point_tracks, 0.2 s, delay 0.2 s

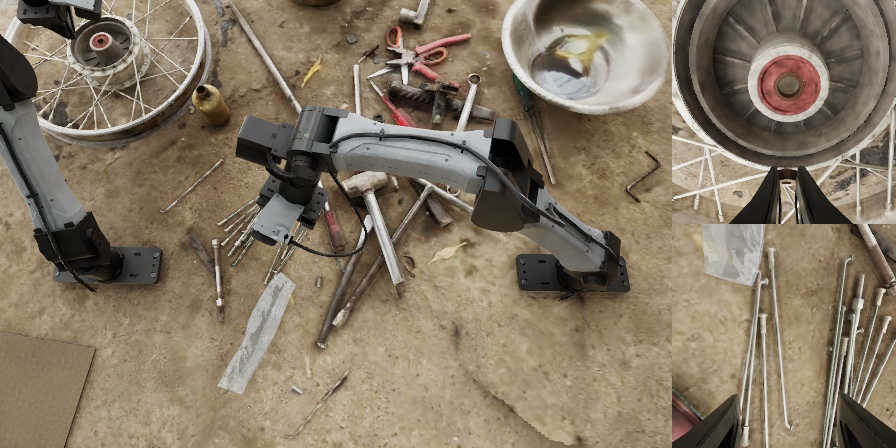R -90 -8 732, -28 51 81, -90 -43 -3, 57. L -532 -385 799, -4 27 96, 8 96 -27, 12. Camera 767, -1 -29 -96
0: (300.0, 180.2, 0.634)
1: (305.6, 228.9, 0.733)
2: (267.4, 210.5, 0.731)
10: (25.5, -21.5, 0.683)
11: (67.5, 37.1, 0.795)
12: (69.0, 23.6, 0.803)

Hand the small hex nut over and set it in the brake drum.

0: (297.9, 193.4, 0.678)
1: (308.1, 240.0, 0.773)
2: (271.9, 223.4, 0.777)
10: (36.6, -14.4, 0.703)
11: (76.2, 42.7, 0.812)
12: (77.8, 31.2, 0.821)
